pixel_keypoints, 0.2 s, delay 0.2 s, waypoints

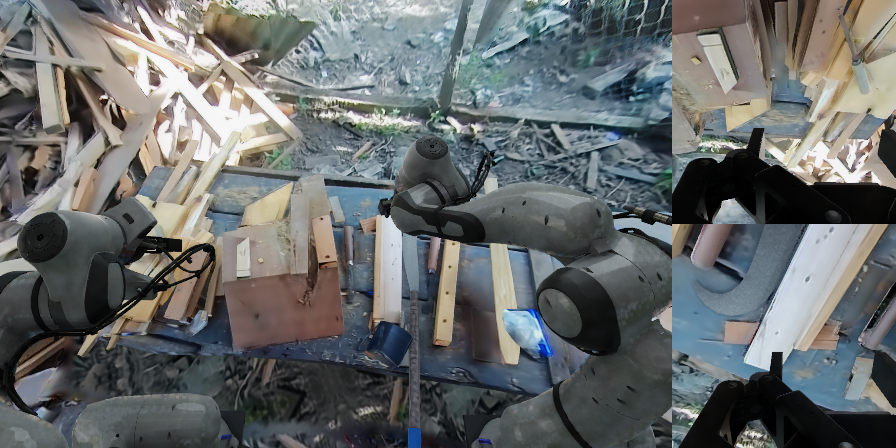R 181 -38 1167, -7 37 93, -94 30 -18, 72. L -396 48 883, 1 9 100, -100 -3 1, 89. Camera 1159, -1 -55 -83

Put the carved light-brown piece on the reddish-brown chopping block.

R611454526610474523585487523
